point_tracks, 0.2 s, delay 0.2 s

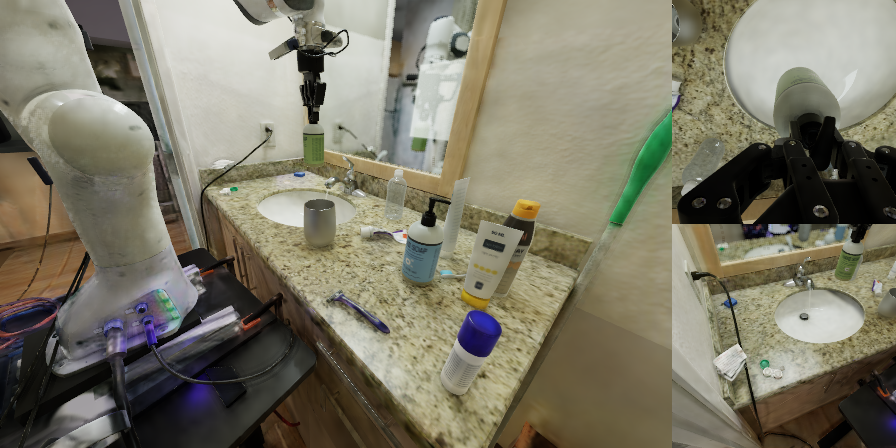R -69 -328 716, 1 89 46, -49 -39 78, 26. Camera 327, 2 -90 -44
0: (311.1, 70.0, 0.661)
1: (316.6, 117.0, 0.698)
2: (310.4, 116.4, 0.734)

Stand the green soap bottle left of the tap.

0: (317.4, 84.8, 0.807)
1: (320.1, 122.9, 0.853)
2: (318.4, 122.6, 0.869)
